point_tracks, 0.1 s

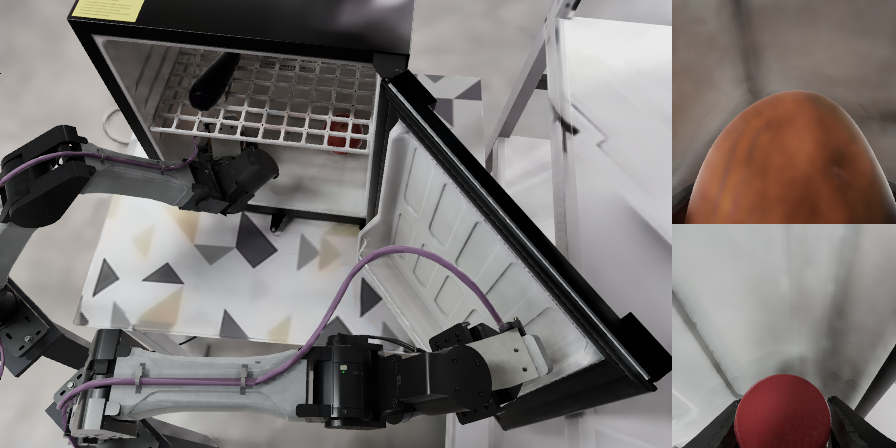R 214 164 629, 85 -6 53, 30 87 -38, 36. L -221 -175 1058, -17 -72 67, 98 -15 10, 68. Camera 960, 0 -44 -90
0: (439.0, 380.2, 0.565)
1: (502.6, 336.8, 0.639)
2: (522.3, 381.5, 0.618)
10: (230.1, 177.0, 0.977)
11: (249.5, 135.8, 1.062)
12: (206.5, 141.3, 1.054)

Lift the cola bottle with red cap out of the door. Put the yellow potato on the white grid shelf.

0: (439.3, 374.2, 0.526)
1: (519.8, 341.2, 0.585)
2: (527.9, 358.2, 0.577)
10: (228.3, 172.6, 0.962)
11: (238.5, 132.8, 1.046)
12: (215.0, 135.7, 1.041)
